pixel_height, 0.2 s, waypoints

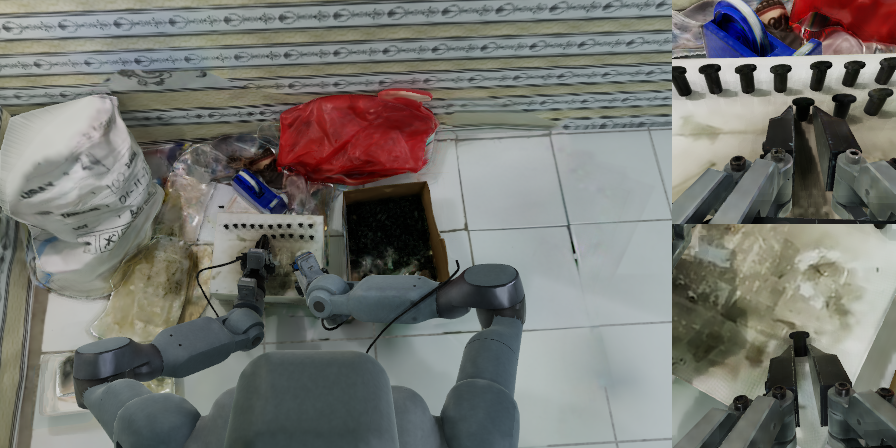R -73 1438 355, -20 90 38, 88 0 48, 10. L -191 1442 463, 8 42 90, 100 0 -9, 13. Camera 1552, 0 94 33, 100 0 0

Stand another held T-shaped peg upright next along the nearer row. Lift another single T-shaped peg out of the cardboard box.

R307276114500500500513 L265239109500500500514
